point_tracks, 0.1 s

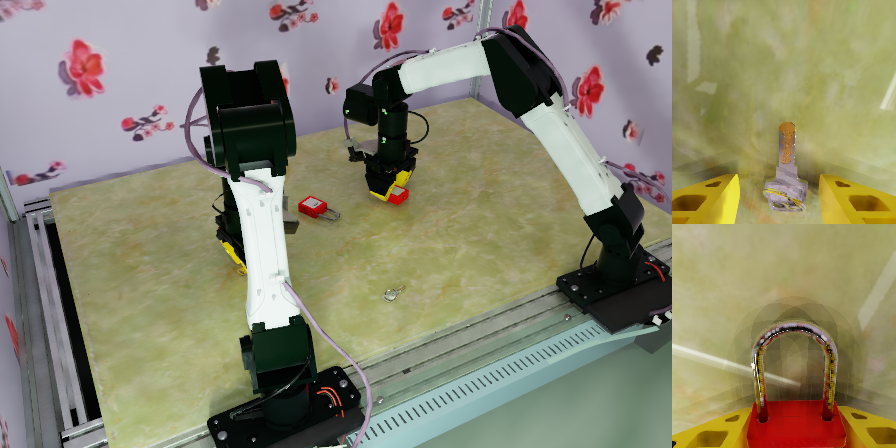R 111 -68 1262, 1 82 57, 63 -45 63, 38. L -158 69 1075, -2 81 59, 62 48 -62, 39. Camera 693, 0 -81 -58
0: (392.2, 138.9, 1.193)
1: (381.5, 197.0, 1.244)
2: (397.7, 185.4, 1.280)
10: (241.7, 207.4, 1.004)
11: (255.3, 272.1, 1.056)
12: (237.5, 254.9, 1.093)

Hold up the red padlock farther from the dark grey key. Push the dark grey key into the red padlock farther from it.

0: (392.1, 139.1, 1.194)
1: (386.9, 193.3, 1.256)
2: (392.5, 189.3, 1.269)
10: (240.2, 208.7, 1.005)
11: (256.2, 273.6, 1.055)
12: (237.7, 257.3, 1.093)
